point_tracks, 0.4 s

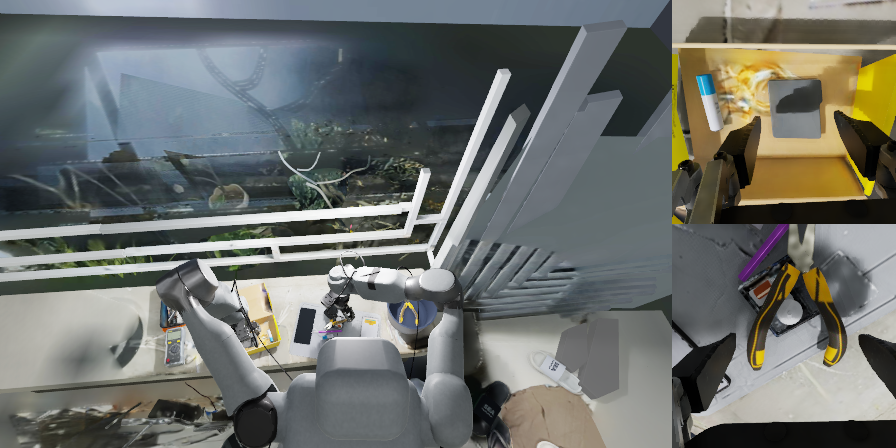R 17 370 1470, 0 56 83, -73 -57 39, 92. L -341 452 1417, -1 56 83, -92 31 -22, 56. Camera 1470, 1 -56 -83
0: (340.4, 302.8, 1.370)
1: (350.3, 322.9, 1.448)
2: (330.4, 305.0, 1.491)
10: (243.9, 328.1, 1.318)
11: (240.9, 341.2, 1.409)
12: (259.5, 333.9, 1.426)

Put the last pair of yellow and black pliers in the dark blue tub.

0: (340.1, 304.6, 1.383)
1: (348.3, 323.0, 1.463)
2: (331.8, 308.0, 1.500)
10: (245.9, 322.3, 1.275)
11: (243.8, 336.6, 1.367)
12: (262.9, 328.7, 1.381)
